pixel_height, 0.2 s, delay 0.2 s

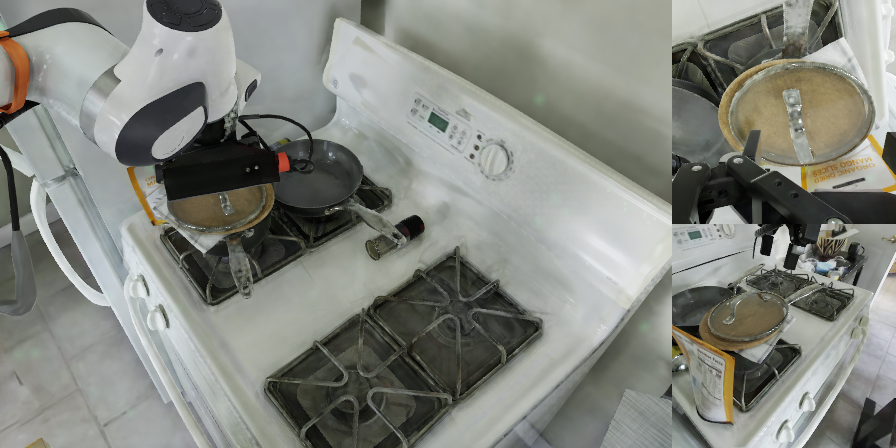R -187 548 576, -14 95 30, -96 -5 -29, 88. Camera 791, 0 74 67, 100 0 0

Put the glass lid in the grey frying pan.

R216167252502477504500
